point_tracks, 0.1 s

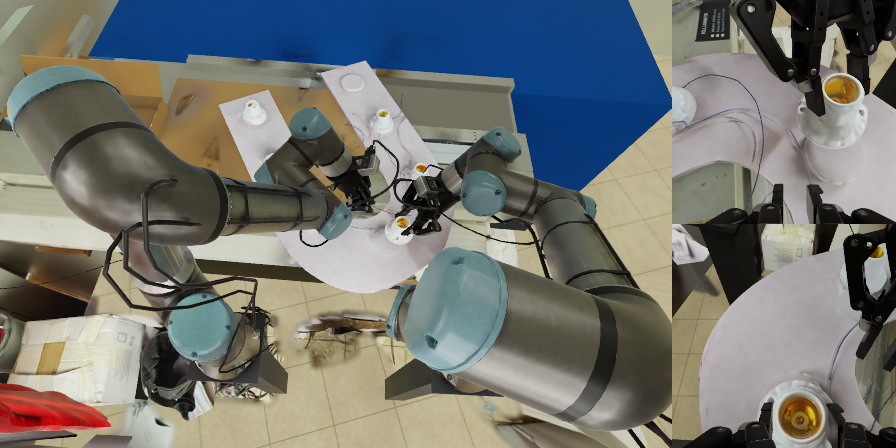R 169 0 949, -50 50 70, -25 -86 44, 44. L 85 -49 985, 46 50 73, -22 86 -46, 21. Camera 942, 2 -46 -89
0: (436.7, 197.6, 0.865)
1: (407.8, 235.2, 0.935)
2: (399.5, 213.2, 0.963)
10: (348.6, 177.9, 0.898)
11: (367.4, 212.0, 0.976)
12: (370.3, 198.7, 0.994)

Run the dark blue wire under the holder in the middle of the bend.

0: (436.8, 197.6, 0.865)
1: (405.2, 227.9, 0.944)
2: (402.2, 220.1, 0.954)
10: (348.2, 169.3, 0.918)
11: (365.3, 205.3, 0.993)
12: (370.0, 192.9, 1.011)
